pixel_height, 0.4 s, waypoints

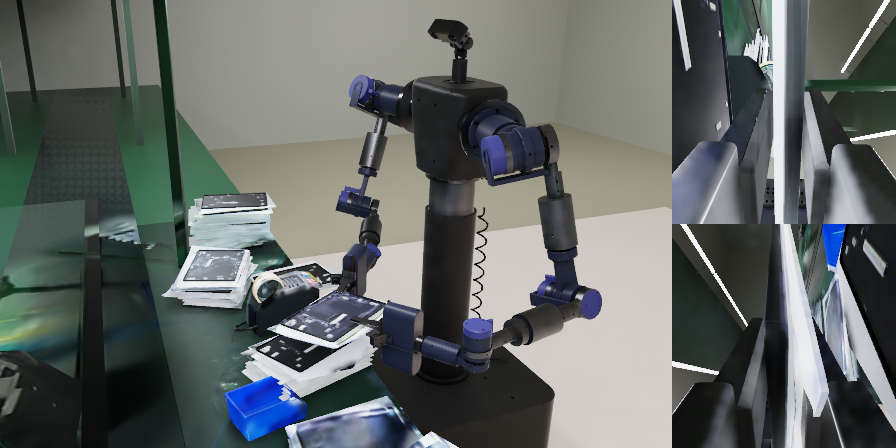R 11 769 1560, -33 1 -94, 0 100 1, 10. L 50 764 1391, -82 1 57, 0 -100 2, 11. Camera 930, 0 34 94, 100 0 0

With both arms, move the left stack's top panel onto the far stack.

R338292166500500500490 L355320172501500499489
